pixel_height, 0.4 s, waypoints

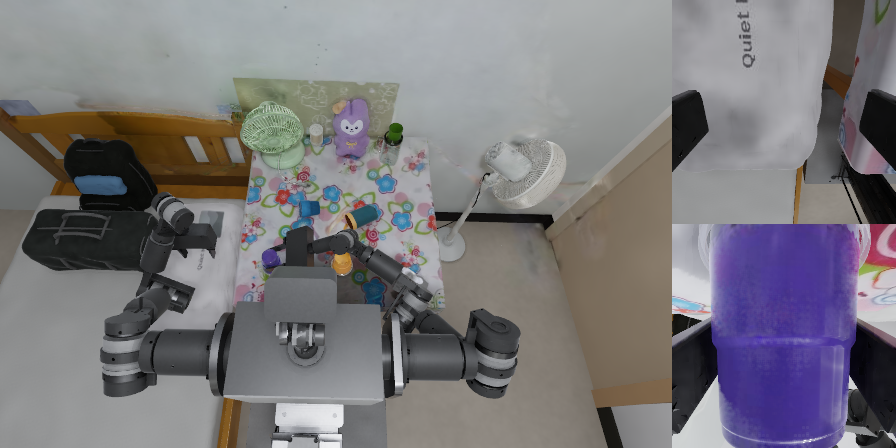R -202 1159 486, -87 49 -4, 4 -1 -100, 61. L -439 1126 493, 1 100 -5, 100 -1 -1, 86. Camera 1212, 2 88 48, 100 -2 0

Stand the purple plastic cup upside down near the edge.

R271260051501500499524
